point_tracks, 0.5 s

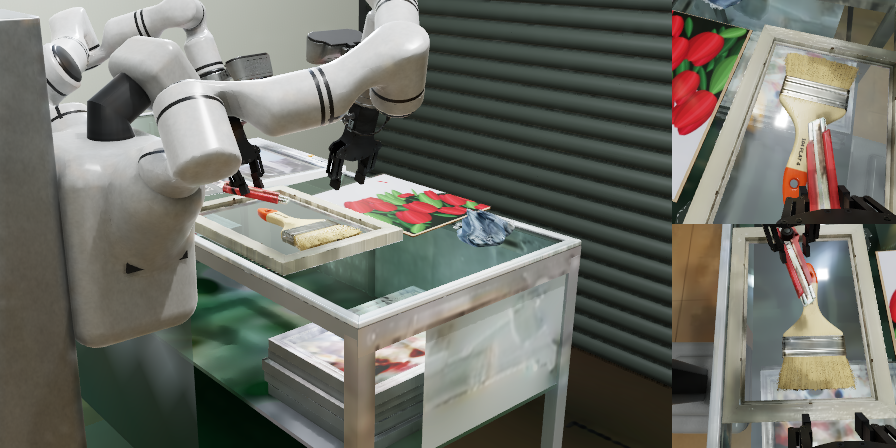R 20 -74 1344, -19 82 54, 78 -21 59, 46. L -155 -70 1532, 34 94 6, -58 26 -77, 34. Camera 494, 0 -95 -32
0: (364.3, 110.7, 1.279)
1: (332.3, 181.6, 1.324)
2: (364.2, 174.4, 1.364)
10: (227.9, 122.9, 1.525)
11: (240.9, 188.7, 1.511)
12: (260.5, 182.0, 1.553)

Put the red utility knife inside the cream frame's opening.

0: (364.3, 110.6, 1.279)
1: (332.0, 181.5, 1.324)
2: (364.3, 174.2, 1.364)
10: (218.4, 139.6, 1.502)
11: (228.5, 206.2, 1.490)
12: (244.0, 202.7, 1.509)
